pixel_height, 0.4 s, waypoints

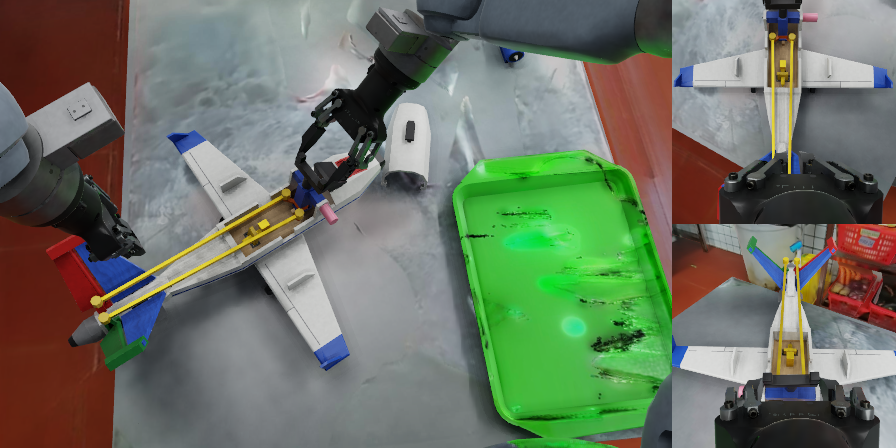R -31 753 416, -59 69 -42, -59 -1 81, 60. L -227 655 264, 13 99 10, 56 1 -83, 13. Camera 900, 0 91 41, 100 0 0

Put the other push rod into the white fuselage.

R307175148516501476459 L136246245500500500501
